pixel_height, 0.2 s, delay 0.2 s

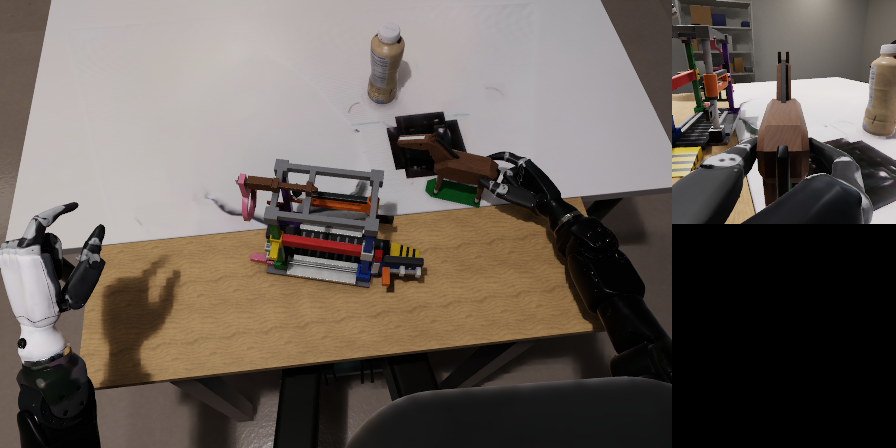R 263 774 493, -97 0 24, 24 1 97, 37, tips -1 88 172, -2 143 179, -14 100 120, -32 100 120, -50 102 118. L -302 550 280, 54 -1 84, -53 -79 32, 32, tips -1 97 165, -5 146 174, 7 102 116, 26 106 115, 44 111 111. Camera 872, 0 90 45, 100 0 0

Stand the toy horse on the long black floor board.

R483169099500500500463r500500500 L086219322500500500506
